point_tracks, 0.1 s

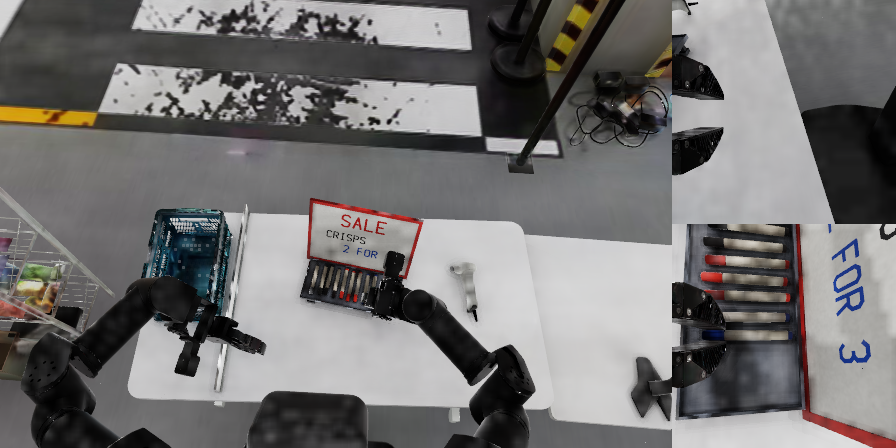R 106 229 1389, -11 18 98, 96 28 6, 12. L -210 331 1238, 58 52 63, -77 10 63, 29. Camera 1380, 2 -48 -88
0: (379.7, 300.0, 1.271)
1: (366.4, 299.2, 1.388)
2: (376.7, 302.2, 1.389)
10: (223.8, 331.8, 1.162)
11: (251.0, 348.0, 1.253)
12: (263.2, 349.2, 1.222)

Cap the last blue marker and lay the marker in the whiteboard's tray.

0: (380.2, 299.8, 1.264)
1: (365.1, 298.6, 1.380)
2: (378.9, 302.6, 1.383)
10: (223.8, 331.9, 1.162)
11: (250.8, 348.0, 1.253)
12: (263.4, 349.2, 1.222)
